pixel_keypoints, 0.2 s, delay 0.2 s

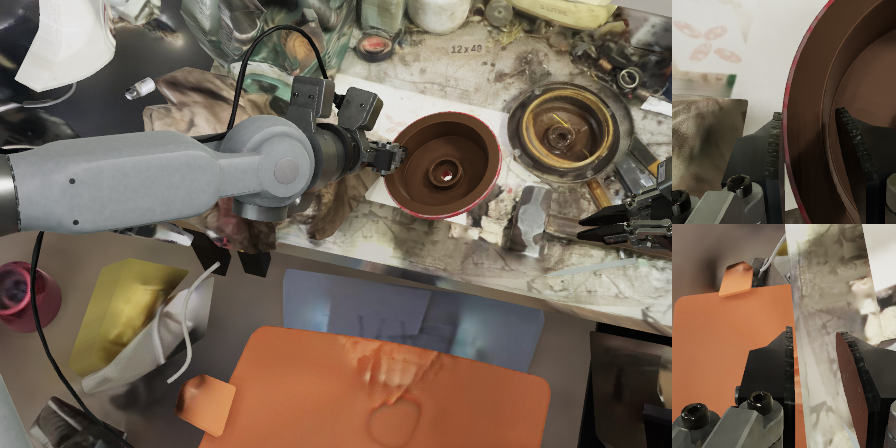R 304 6 992, -80 16 58, 29 -75 60, 21. L 80 -96 1093, 50 -8 86, 85 25 -47, 21. Camera 1098, 0 -34 -94

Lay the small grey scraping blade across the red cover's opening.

R848486523759547539759510533 L543391504573390519559383506
